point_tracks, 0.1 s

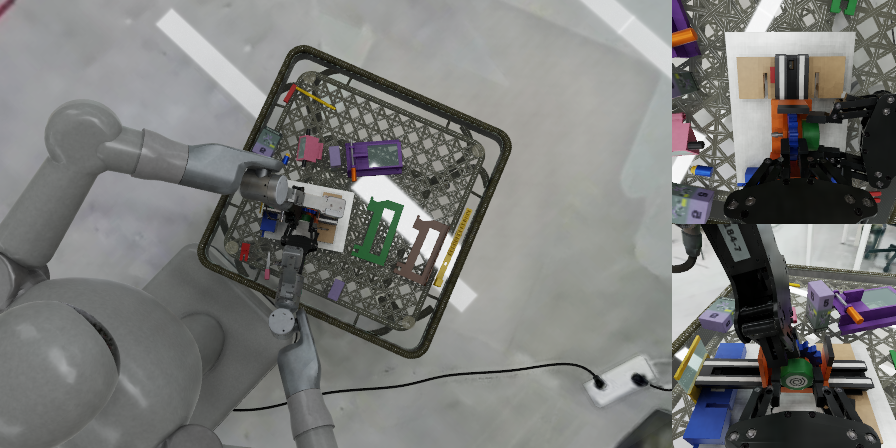R -79 -2 1421, 17 -92 36, 98 18 -2, 29. L -81 -36 1401, 25 15 96, -20 98 -10, 8. Camera 1491, 0 -10 -99
0: (293.8, 269.5, 1.377)
1: (293.7, 221.3, 1.422)
2: (313.5, 224.9, 1.421)
10: (285.5, 199.8, 1.286)
11: (301.0, 214.7, 1.400)
12: (303.3, 203.4, 1.402)

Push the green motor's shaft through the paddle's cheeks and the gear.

0: (293.8, 269.2, 1.377)
1: (299.7, 222.0, 1.421)
2: (307.8, 223.5, 1.420)
10: (286.1, 200.6, 1.286)
11: (300.7, 218.3, 1.399)
12: (304.2, 200.9, 1.403)
